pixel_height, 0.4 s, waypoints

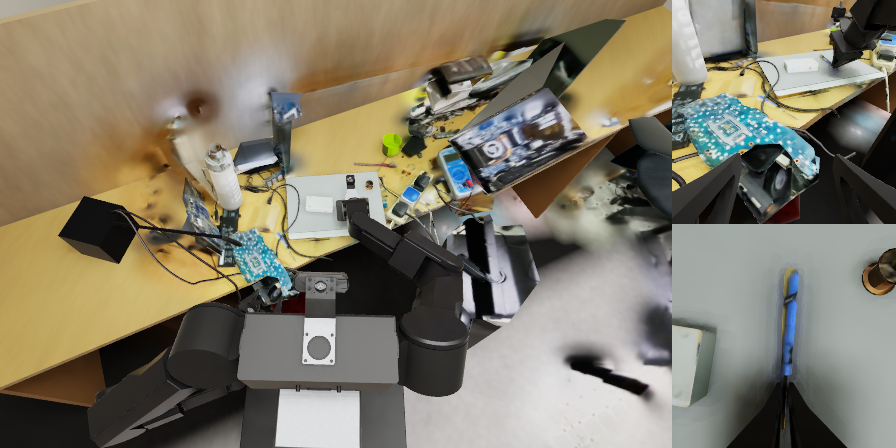R 68 1180 686, -4 87 50, 99 -1 11, 5. L -168 1105 361, 25 26 93, 97 0 -26, 67. Camera 1205, 2 88 47, 100 -2 0

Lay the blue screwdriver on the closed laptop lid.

R349210026500499500520 L269297100500500500501
